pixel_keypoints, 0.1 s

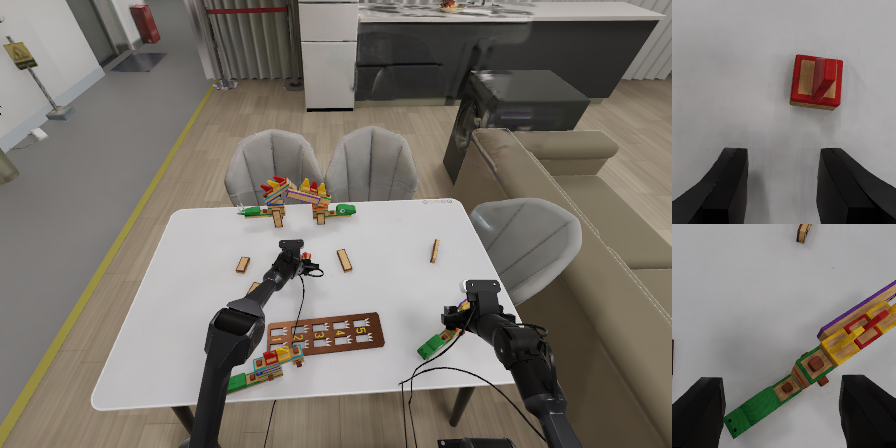R 310 210 732, 1 3 100, 100 -1 -1, 60. L -132 154 1066, 2 17 99, 100 0 -2, 35. Camera 907, 0 -69 -72

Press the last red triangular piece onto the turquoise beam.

R652651499609629499645629500 L459555488471552490459552491
